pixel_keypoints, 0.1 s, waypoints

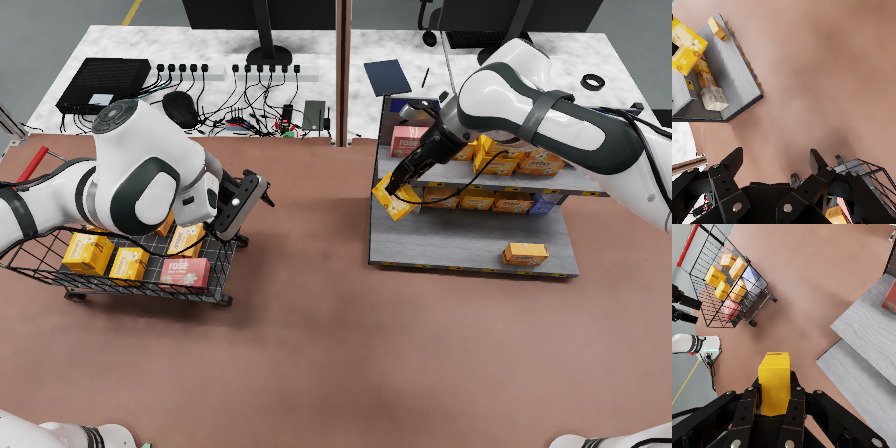R 131 -80 835, -54 57 62, 60 -25 76, 34. L -162 -2 795, 36 41 84, -55 82 -16, 89. Camera 1011, 0 -54 -84

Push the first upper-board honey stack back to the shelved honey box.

R617371481580436509584431477 L368462512389538500414470520
